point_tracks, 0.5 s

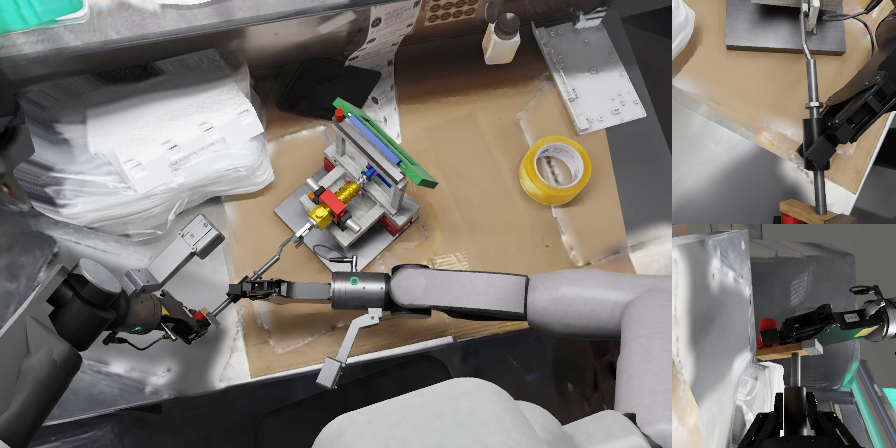R -144 100 1009, -100 -3 2, -1 -30 -95, 21. L -210 145 1023, 31 21 93, 69 63 -37, 20. Camera 1099, 0 -30 -95
0: (319.5, 293.4, 1.007)
1: (240.9, 293.7, 1.028)
2: (236.9, 288.2, 0.989)
10: (152.4, 312.6, 0.911)
11: (204.7, 328.8, 1.015)
12: (188.6, 310.9, 1.030)

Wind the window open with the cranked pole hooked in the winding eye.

0: (315.7, 280.1, 1.009)
1: (236.2, 279.0, 1.020)
2: (234.3, 276.0, 1.001)
10: (154.7, 304.0, 0.915)
11: (203.4, 317.0, 1.022)
12: (195.4, 308.0, 1.030)
